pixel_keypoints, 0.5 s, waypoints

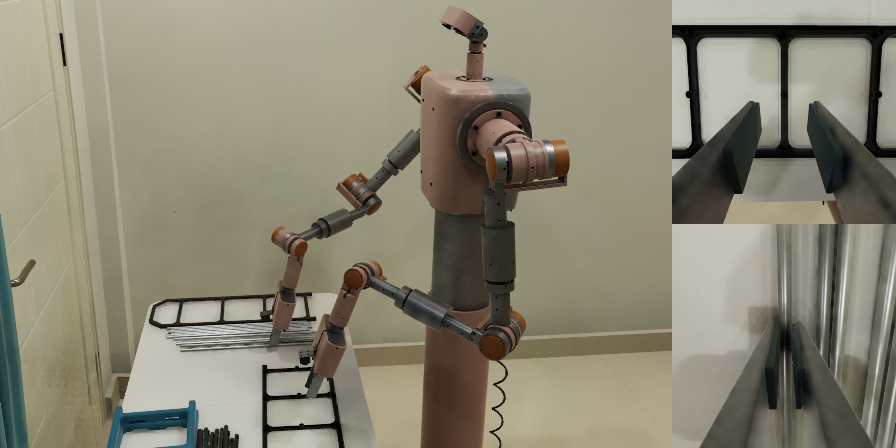R -176 331 2135, -26 91 31, -10 -35 93, 7. L -56 378 1739, -34 89 30, -9 -35 93, 31. Camera 1061, 0 -94 -34

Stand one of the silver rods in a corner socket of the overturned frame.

R460595494444655489443651485 L493680499475737497477753501
